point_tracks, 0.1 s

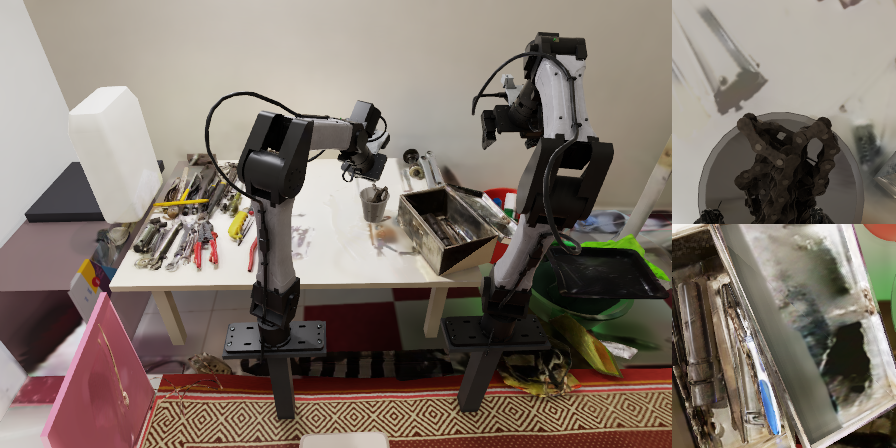R 374 -176 918, 0 42 91, 100 -1 0, 94. L 93 -128 1095, 31 24 92, 88 30 -38, 29. Camera 730, 0 -78 -62
0: (529.4, 106.8, 0.809)
1: (480.6, 143.9, 0.917)
2: (532.4, 143.6, 0.918)
10: (359.8, 157.4, 0.985)
11: (380.2, 177.6, 1.086)
12: (363.2, 172.8, 1.104)

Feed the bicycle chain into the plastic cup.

0: (529.5, 106.7, 0.809)
1: (480.6, 143.8, 0.917)
2: (532.4, 143.5, 0.918)
10: (362.6, 146.6, 0.972)
11: (378.9, 178.3, 1.066)
12: (361.3, 173.4, 1.085)
